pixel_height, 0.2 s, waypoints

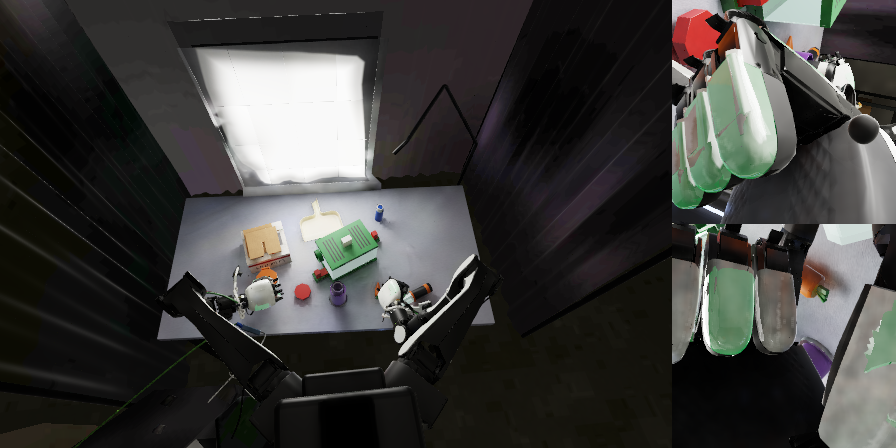R 210 1254 420, 3 100 -1, 44 -2 -90, 33, tips 48 100 70, 48 42 73, 23 73 8, 36 71 -7, 49 71 -22. L -273 1218 436, 16 98 11, 95 -19 26, 33, tips 27 -102 76, 27 -42 79, 18 -73 13, 35 -70 1, 50 -70 -13. Camera 1280, -2 86 51, 100 2 0

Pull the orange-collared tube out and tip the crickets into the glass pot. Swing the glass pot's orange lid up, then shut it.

R403301025501500499519t500503501i500498501 L268294063500500500506t500500500i500499500
